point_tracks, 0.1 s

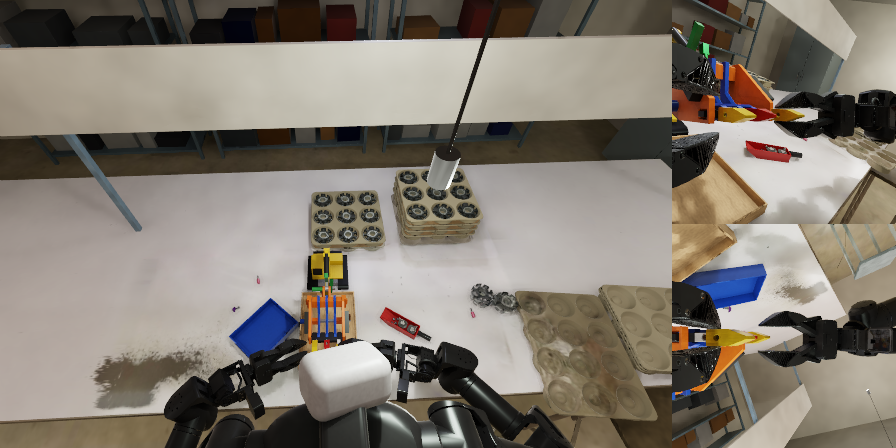R 18 386 1016, -97 -10 21, -1 -89 -46, 17. L -101 388 1014, 86 -23 46, 1 89 45, 37. Camera 1258, 0 -64 -77
0: (380.2, 355.1, 0.991)
1: (341.8, 351.9, 1.025)
2: (341.8, 343.5, 1.008)
10: (266.9, 365.1, 0.959)
11: (304.1, 354.9, 1.027)
12: (303.2, 341.7, 1.001)

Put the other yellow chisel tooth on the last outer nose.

0: (380.1, 354.6, 0.993)
1: (341.7, 349.6, 1.023)
2: (341.8, 345.1, 1.013)
10: (267.0, 365.2, 0.959)
11: (304.2, 355.0, 1.027)
12: (303.3, 341.8, 1.001)
